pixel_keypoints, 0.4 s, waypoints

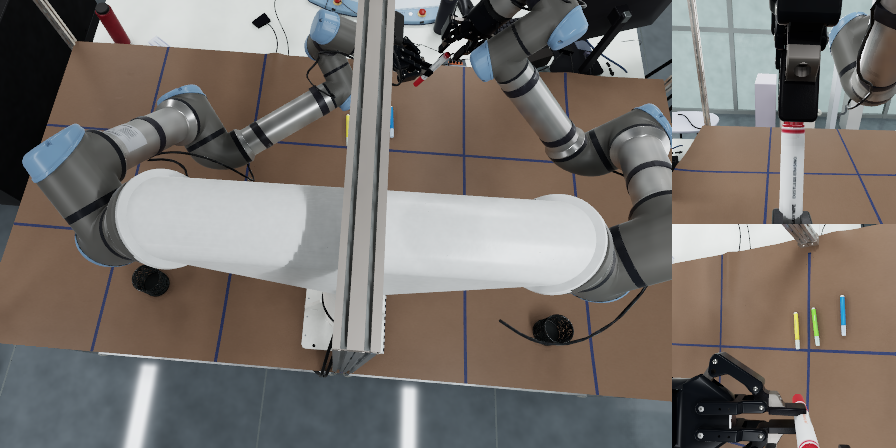R 283 -429 1142, -43 27 86, 90 21 38, 47. L 242 -407 1211, 90 22 38, -8 94 -34, 15. Camera 1522, 0 -33 -94

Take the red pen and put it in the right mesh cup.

R640208523598247522617259519 L552246500591274502591266498
